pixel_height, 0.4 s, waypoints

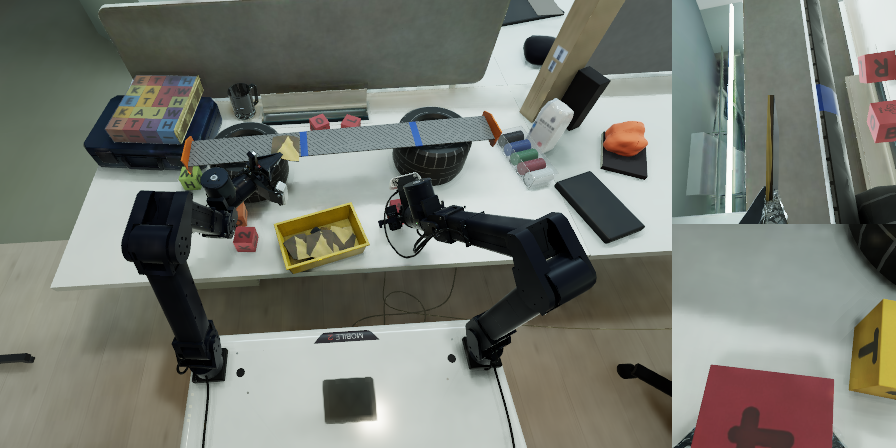R 152 800 558, -19 73 66, 96 -1 28, 45. L -164 680 647, 66 -4 75, -10 98 14, 0. Camera 858, -2 84 55, 100 3 0

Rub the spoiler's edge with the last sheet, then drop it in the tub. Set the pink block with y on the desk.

R399214044502500500486 L278157176500501500499
